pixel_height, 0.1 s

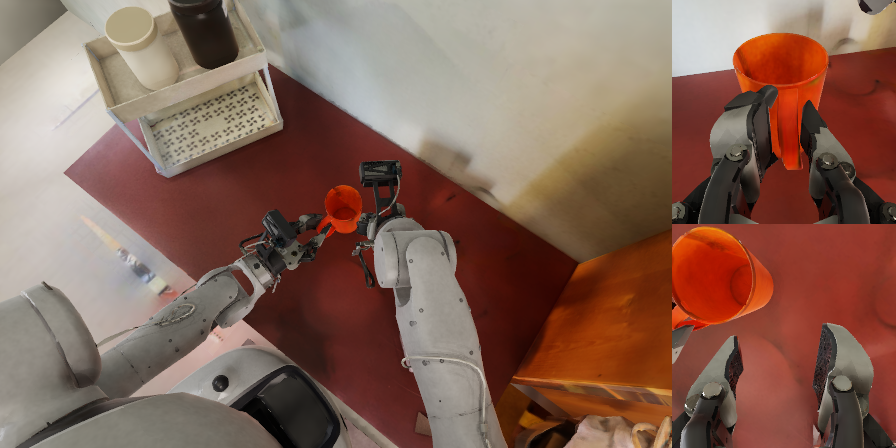R 84 751 263, -10 83 54, 99 6 10, 52. L -27 807 266, 78 5 63, 63 -1 -78, 15. Camera 966, 0 95 31, 100 0 0

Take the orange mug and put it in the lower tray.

R399241203494526508541 L311211164500483500485
